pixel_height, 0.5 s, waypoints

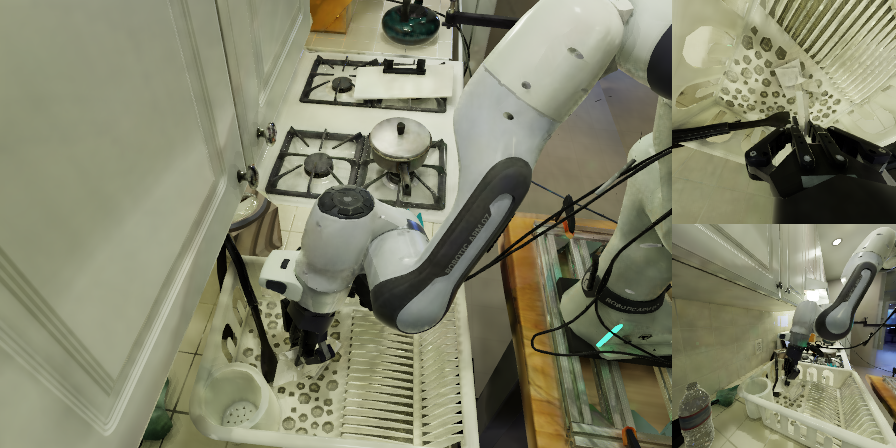R -64 753 362, -23 96 -14, 54 1 -84, 14. Camera 852, 0 75 66, 100 0 0

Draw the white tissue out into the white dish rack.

R299366078503503492486
